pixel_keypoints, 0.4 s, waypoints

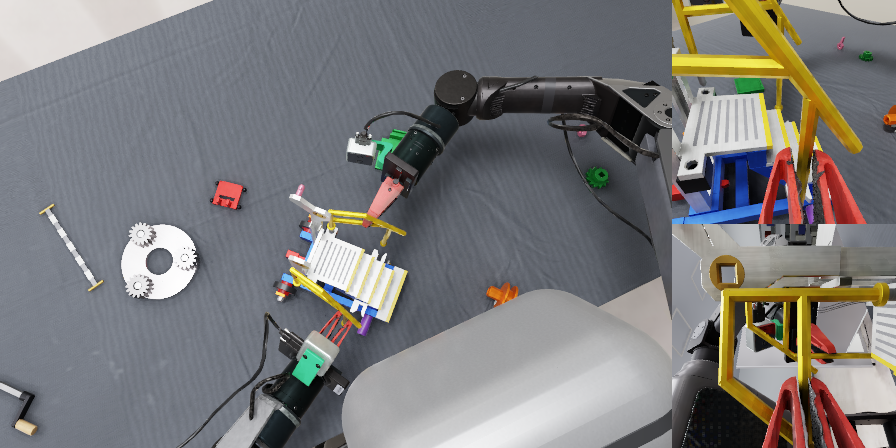R 52 -9 728, -59 79 -18, 1 23 97, 7. L 9 144 734, 56 -67 48, 82 55 -17, 7. Camera 923, 0 -23 -97

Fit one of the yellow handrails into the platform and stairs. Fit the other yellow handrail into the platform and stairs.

R582396500537489505535493495 L461748505516653502505639500
